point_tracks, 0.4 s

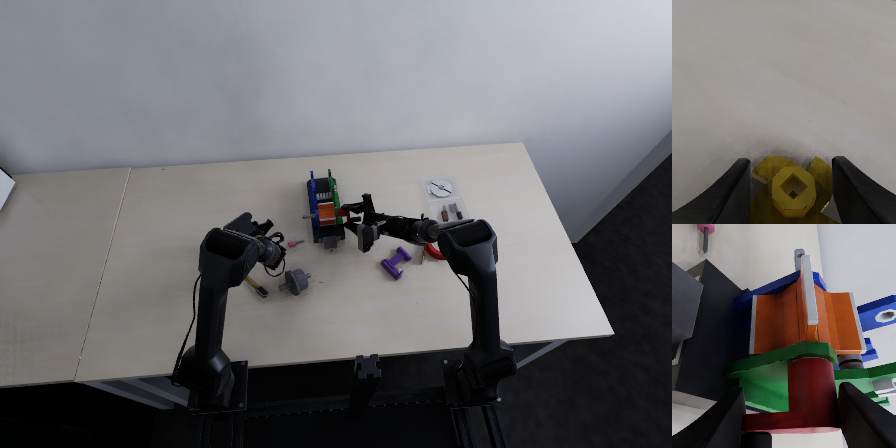R 33 -22 1122, -82 -20 54, -9 -88 -47, 51. L -294 22 1152, -59 -26 77, 73 -57 37, 46. Camera 1005, -1 -54 -84
0: (383.2, 224.8, 1.058)
1: (348.0, 227.0, 1.139)
2: (346.3, 205.7, 1.106)
10: (255.8, 243.3, 1.060)
11: (248.0, 225.2, 1.164)
12: (230.0, 237.8, 1.140)

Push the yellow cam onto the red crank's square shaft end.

0: (383.2, 224.8, 1.058)
1: (347.6, 221.0, 1.129)
2: (346.8, 212.0, 1.115)
10: (255.9, 243.3, 1.060)
11: (241.8, 229.5, 1.156)
12: (236.3, 233.3, 1.149)
